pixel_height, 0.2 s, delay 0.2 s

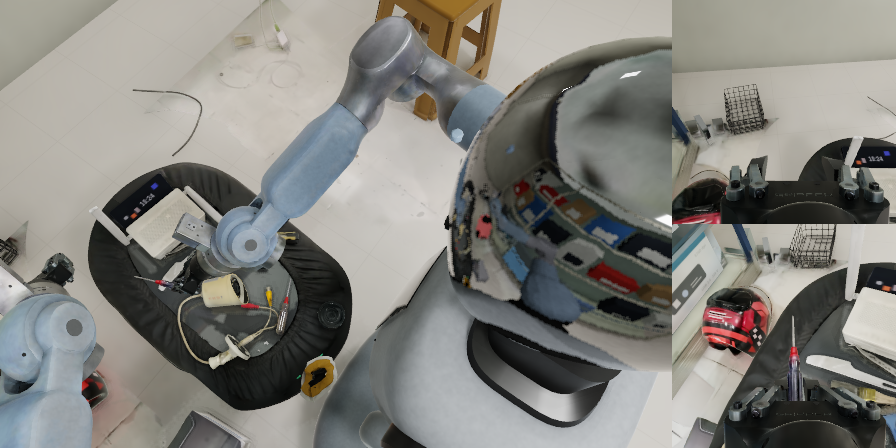R -321 925 308, -61 79 -1, 21 18 96, 17. L -482 732 265, -55 67 50, 68 0 73, 60. Camera 1030, 0 90 43, 100 0 0

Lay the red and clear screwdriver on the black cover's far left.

R155296070498494500485 L036273298500500500499
